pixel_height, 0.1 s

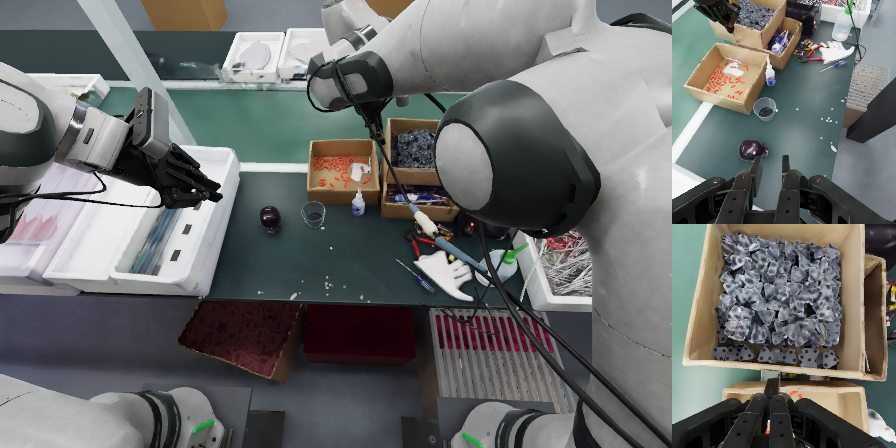R 109 570 614, 32 95 -1, -2 0 -100, 2. L -242 440 345, 55 82 17, 30 0 -95, 25. Camera 702, -2 85 52, 100 2 0

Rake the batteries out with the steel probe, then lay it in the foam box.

R381146129500500500498 L213192262500500500501
